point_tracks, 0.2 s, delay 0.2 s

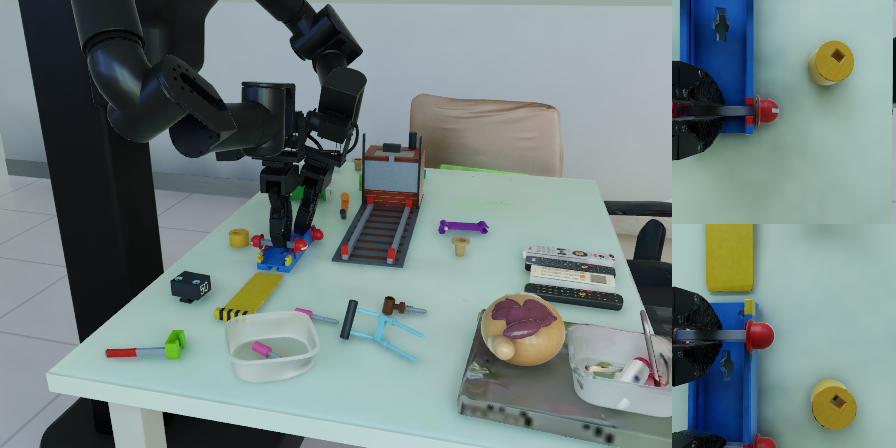R -111 34 1279, -1 93 36, 25 -35 90, 11. L -75 10 1396, -25 87 42, 26 -36 90, 10. Camera 556, 0 -93 -37
0: (279.9, 184.3, 1.235)
1: (278.9, 243.7, 1.265)
2: (283.9, 238.0, 1.293)
10: (314.8, 179.7, 1.345)
11: (304.2, 226.1, 1.409)
12: (300.1, 231.1, 1.382)

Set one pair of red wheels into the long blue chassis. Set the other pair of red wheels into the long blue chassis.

0: (279.9, 189.0, 1.239)
1: (279.8, 247.1, 1.273)
2: (283.0, 243.4, 1.291)
10: (314.8, 179.6, 1.345)
11: (303.5, 226.7, 1.405)
12: (300.8, 230.1, 1.387)
